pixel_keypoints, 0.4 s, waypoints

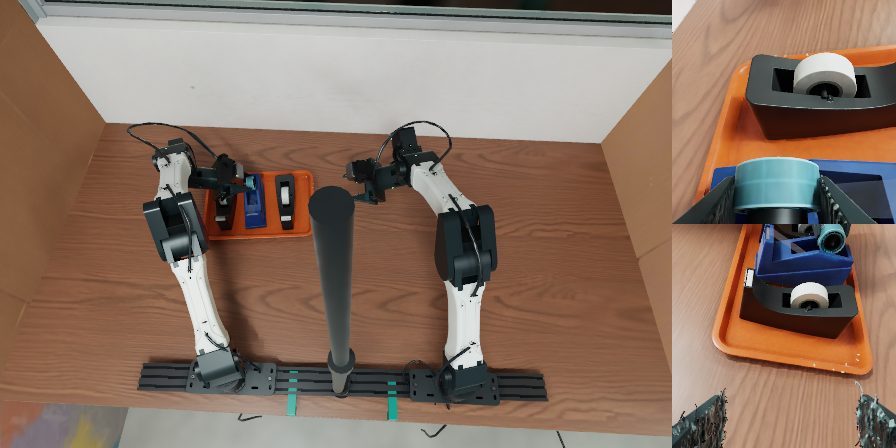R 33 -94 1028, -87 17 46, -9 -98 18, 59. L -248 -115 1111, 83 4 56, 13 96 -26, 37. Camera 1025, 1 -47 -88

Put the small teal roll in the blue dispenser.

R556431500514466501511426499 L367433495411446502411435493
